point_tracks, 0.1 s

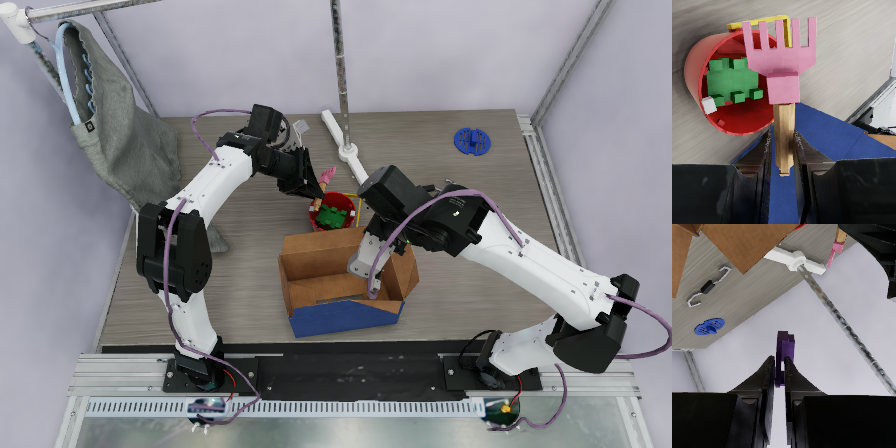R 98 -41 784, -23 -8 97, -83 -50 -24, 7. L -43 -73 957, 69 17 71, 73 -17 -66, 14. Camera 950, -2 -51 -86
0: (414.2, 204.5, 0.668)
1: (393.5, 206.3, 0.787)
2: (381.9, 198.8, 0.781)
10: (276.6, 180.0, 0.872)
11: (322.8, 190.9, 0.946)
12: (312.5, 194.1, 0.969)

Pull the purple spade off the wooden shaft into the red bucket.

0: (412.8, 202.3, 0.677)
1: (390.3, 206.3, 0.796)
2: (382.7, 199.8, 0.792)
10: (263.5, 188.4, 0.862)
11: (309.0, 194.7, 0.942)
12: (303.1, 194.0, 0.956)
